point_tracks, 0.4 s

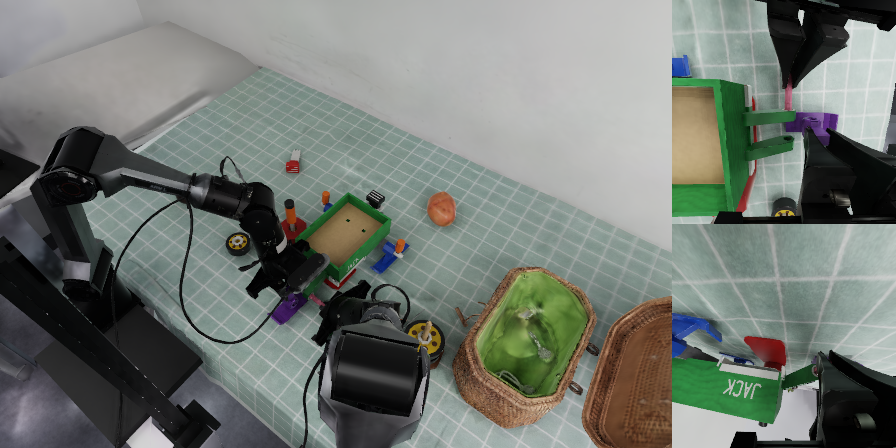R -16 167 871, -38 9 92, -64 69 -33, 9. L -94 131 859, 14 70 70, -65 60 -47, 18. Camera 826, -1 -62 -79
0: (353.5, 315.1, 0.761)
1: (332.9, 303.2, 0.876)
2: (323.3, 314.5, 0.867)
10: (273.0, 250.5, 0.775)
11: (280.8, 297.7, 0.851)
12: (294.6, 284.7, 0.868)

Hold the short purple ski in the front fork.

0: (353.4, 315.1, 0.761)
1: (331.3, 304.9, 0.875)
2: (324.6, 312.7, 0.868)
10: (275.5, 248.3, 0.778)
11: (285.1, 292.7, 0.857)
12: (293.8, 284.5, 0.868)
